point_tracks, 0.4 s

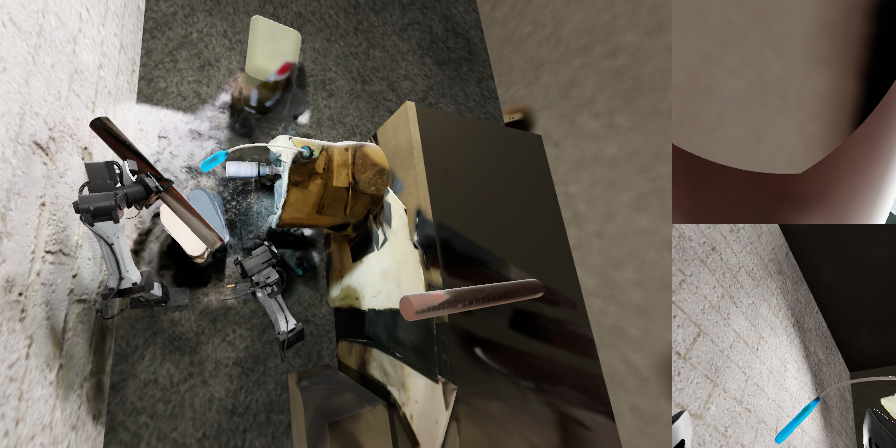R -247 86 797, 7 -45 -89, 83 -47 30, 85. L -550 -117 857, 28 -30 91, 75 -53 -40, 55. Camera 1336, 39 -22 -89
0: (260.7, 265.5, 0.903)
1: (236.8, 262.0, 0.781)
2: (269.2, 244.3, 0.812)
10: (127.7, 195.5, 0.748)
11: (170.4, 180.8, 0.842)
12: (159.0, 194.4, 0.872)

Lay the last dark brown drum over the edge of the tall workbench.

0: (254.9, 267.7, 0.911)
1: (229.6, 267.7, 0.787)
2: (259.8, 245.9, 0.818)
10: (139.9, 201.9, 0.704)
11: (185.6, 185.5, 0.780)
12: (184.8, 193.5, 0.803)
